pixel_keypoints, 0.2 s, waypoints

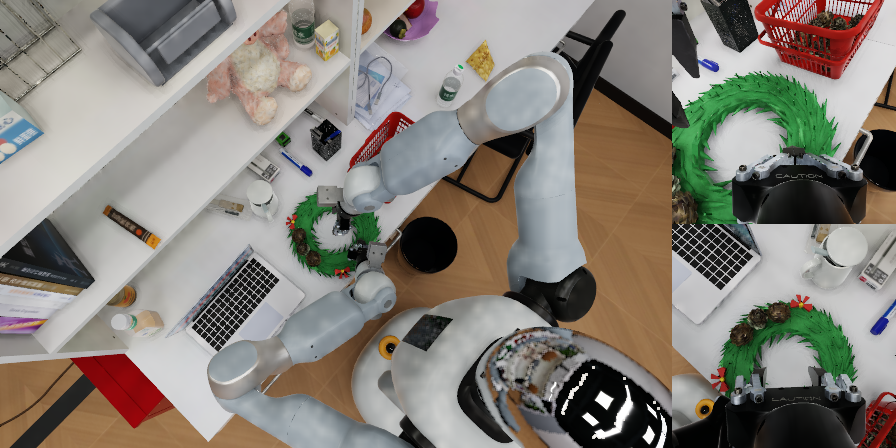R -5 -4 1118, -23 25 94, -2 -97 25, 56. L 71 48 1220, -7 -38 92, 98 12 13, 0. Camera 1227, 0 -27 -96

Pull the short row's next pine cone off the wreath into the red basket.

R494514504482549503487505505 L529550499527523499520522499
